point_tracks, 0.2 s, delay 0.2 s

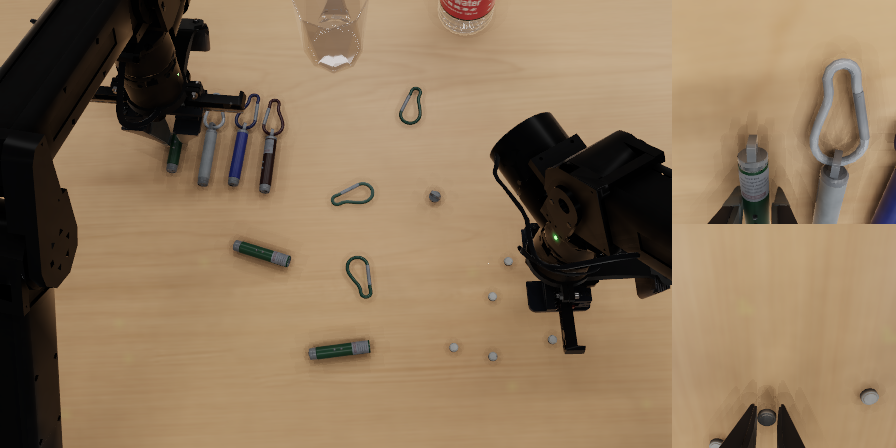R 209 60 866, 6 34 94, 2 94 -35, 8. L -177 -93 948, 4 44 90, 99 9 -8, 12. Camera 864, -5 -35 -94
0: (567.5, 245.2, 0.753)
1: (543.2, 270.5, 0.870)
2: (546.0, 297.0, 0.861)
10: (150.2, 74.7, 0.840)
11: (189.6, 140.5, 0.947)
12: (160.9, 138.2, 0.949)

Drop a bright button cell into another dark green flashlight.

0: (577.9, 230.9, 0.714)
1: (550.1, 263.3, 0.830)
2: (552.2, 283.3, 0.823)
10: (150.7, 75.4, 0.842)
11: (184.7, 140.3, 0.949)
12: (166.9, 138.9, 0.951)
